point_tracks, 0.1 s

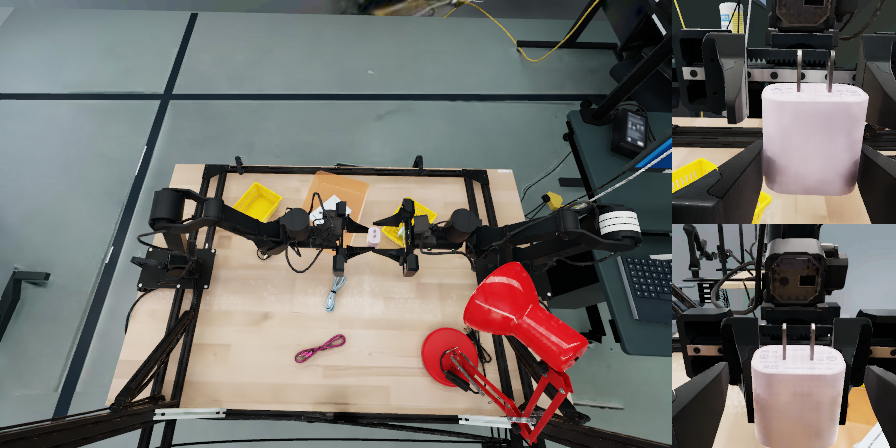R 103 30 764, -100 -3 4, 4 -91 42, 65. L 84 40 783, 100 5 -1, -5 90 -43, 42. Camera 928, 0 -42 -91
0: (427.4, 237.8, 0.759)
1: (378.3, 252.6, 0.746)
2: (377.8, 220.5, 0.781)
10: (321.8, 237.8, 0.784)
11: (369.5, 251.7, 0.769)
12: (369.4, 228.7, 0.796)

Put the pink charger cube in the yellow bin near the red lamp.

0: (425.3, 237.7, 0.759)
1: (376.2, 252.5, 0.746)
2: (375.9, 220.3, 0.781)
10: (321.8, 237.8, 0.784)
11: (369.5, 249.4, 0.772)
12: (369.4, 230.9, 0.793)
